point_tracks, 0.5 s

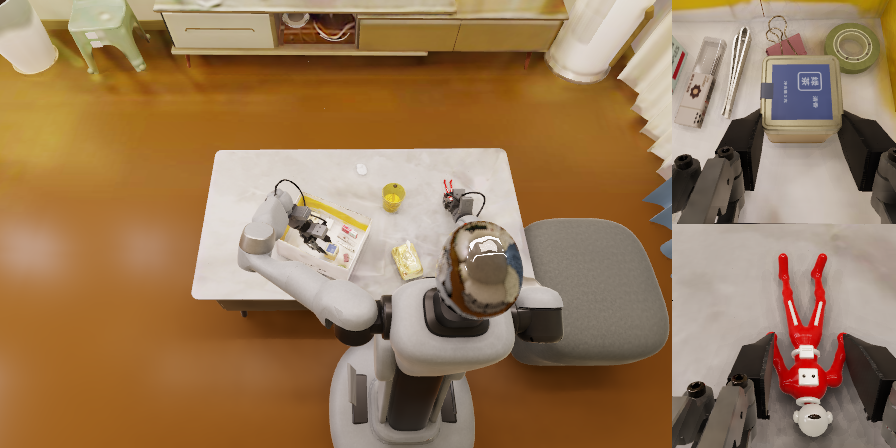R 486 -123 1829, 0 -47 88, 100 0 0, 43. L -30 96 1674, 59 59 56, -42 81 -42, 46. Camera 1584, 0 -45 -89
0: (457.3, 207.2, 1.723)
1: (442.8, 195.0, 1.829)
2: (457.8, 194.9, 1.829)
10: (309.2, 230.7, 1.607)
11: (324.7, 255.7, 1.660)
12: (331.9, 241.6, 1.688)

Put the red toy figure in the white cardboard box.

0: (459.4, 203.4, 1.681)
1: (448.1, 191.3, 1.786)
2: (452.8, 191.0, 1.787)
10: (309.3, 229.8, 1.602)
11: (323.7, 257.1, 1.651)
12: (333.1, 238.8, 1.686)
